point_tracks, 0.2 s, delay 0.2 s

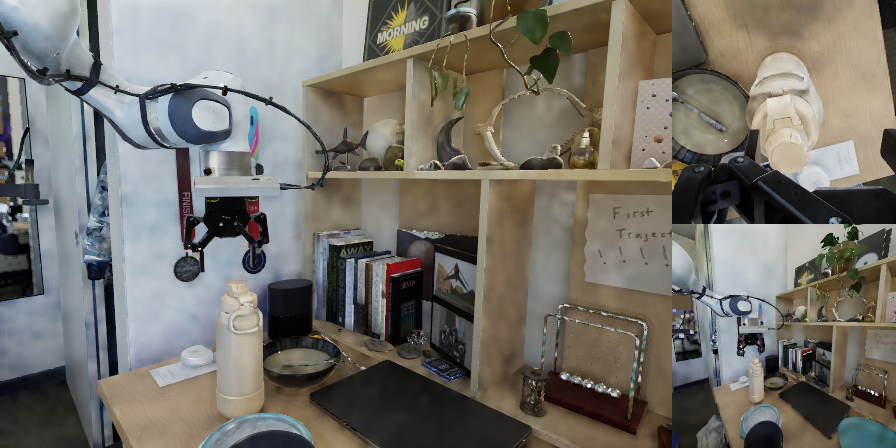R -202 85 725, -2 99 16, -92 4 -38, 88. Camera 468, 1 -99 -12
0: (226.6, 205.7, 0.706)
1: (257.0, 267.0, 0.745)
2: (197.8, 272.1, 0.704)

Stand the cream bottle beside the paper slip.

0: (235.8, 202.8, 0.741)
1: (262.1, 261.3, 0.786)
2: (208.8, 267.5, 0.724)
